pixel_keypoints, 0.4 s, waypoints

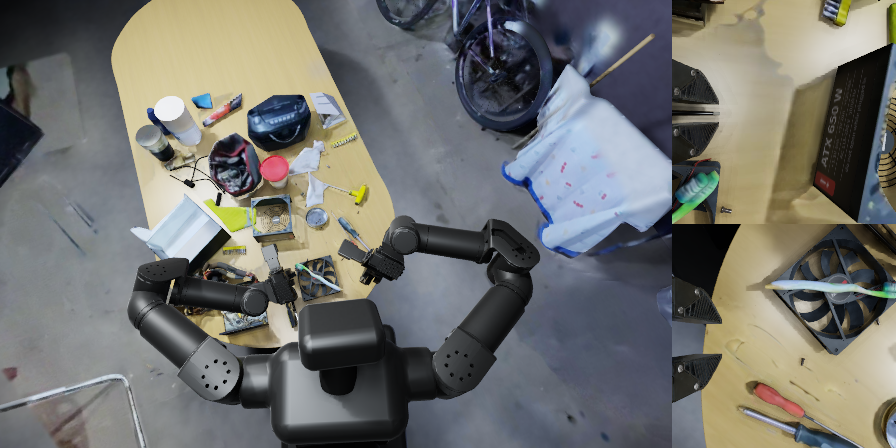R 104 161 1133, -12 27 96, 46 -84 30, 29. L -192 180 1236, -11 -2 99, 94 -33 10, 18. Camera 1251, -1 -32 -95

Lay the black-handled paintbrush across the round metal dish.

R543562497531582496538558498 L446584507452573506445576507
